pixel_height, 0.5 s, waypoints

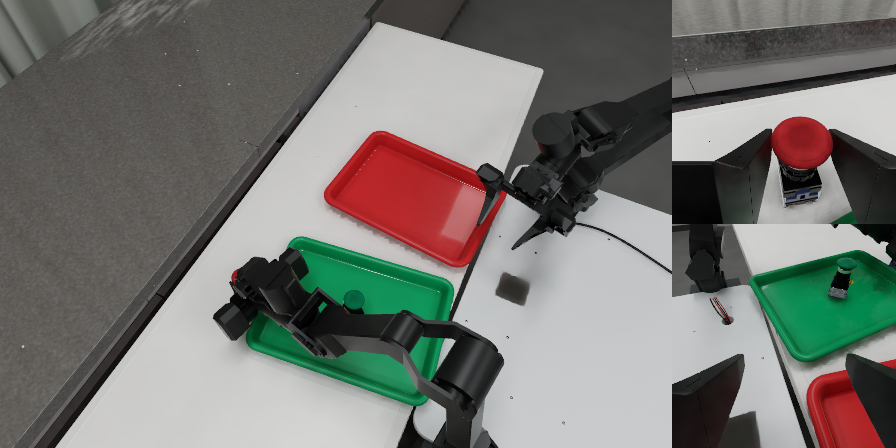R 292 729 480, -59 53 -61, -71 0 70, 69. L -174 805 425, -67 42 61, 67 0 74, 34. Camera 874, 0 83 56, 100 0 0

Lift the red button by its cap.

R498232144500500500501 L255265137500500501466
